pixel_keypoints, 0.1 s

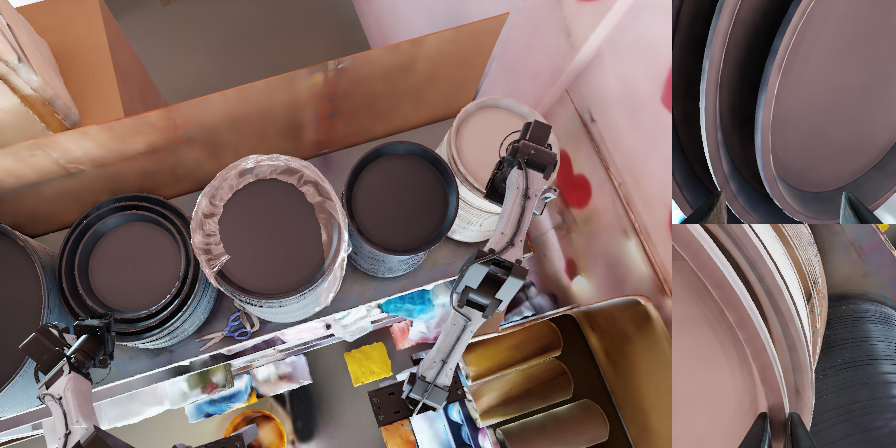R 364 -74 1247, -2 17 98, -44 88 -17, 9. L -506 227 1211, 3 -32 95, 6 -94 -32, 49. Camera 1545, 0 -27 -96

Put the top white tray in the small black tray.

R685426418671427426667440430 L249696500274629499276674501
